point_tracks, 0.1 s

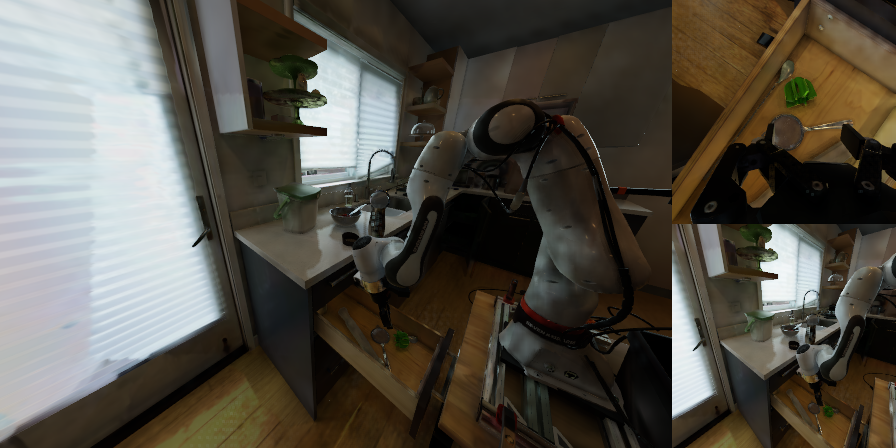R 201 357 714, 35 87 34, -14 41 -90, 80. Camera 413, 1 -93 -36
0: (380.3, 294.6, 0.673)
1: (387.4, 307.5, 0.759)
2: (390.5, 330.2, 0.669)

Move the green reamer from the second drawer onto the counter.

0: (383.0, 297.5, 0.676)
1: (389.7, 310.2, 0.762)
2: (395.5, 332.7, 0.670)
